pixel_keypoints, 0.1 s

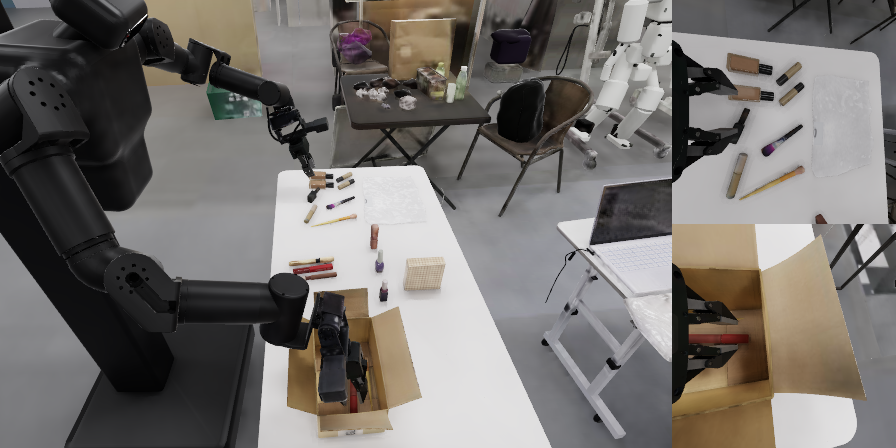R 34 359 820, 22 88 42, -97 17 16, 29. L -91 -196 1410, 36 71 60, -1 65 -76, 47. Camera 860, 0 -77 -64

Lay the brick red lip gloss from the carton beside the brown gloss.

R504699518529758517504763518 L464378521474430518476413523
